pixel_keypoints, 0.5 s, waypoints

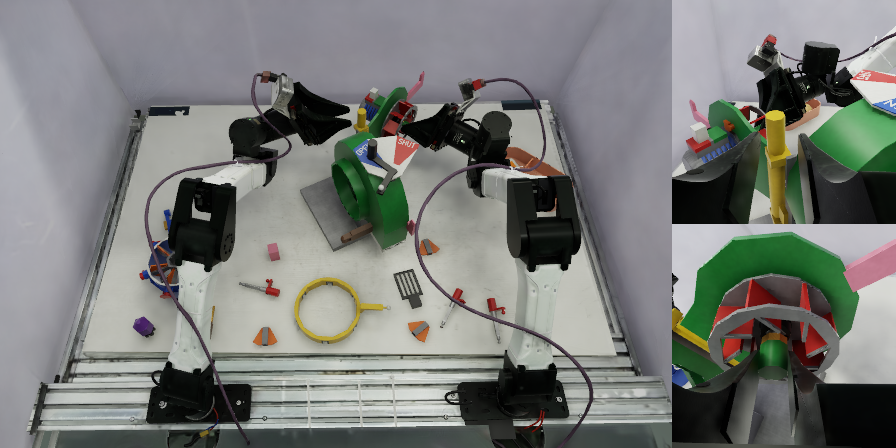R 167 -220 1058, -79 -54 28, 48 -27 83, 22. L 14 -221 950, 93 -27 -25, 11 86 -50, 31. Camera 971, -2 -51 -86

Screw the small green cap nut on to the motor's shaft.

R619394501572353509574357494 L453365500508353498505321502
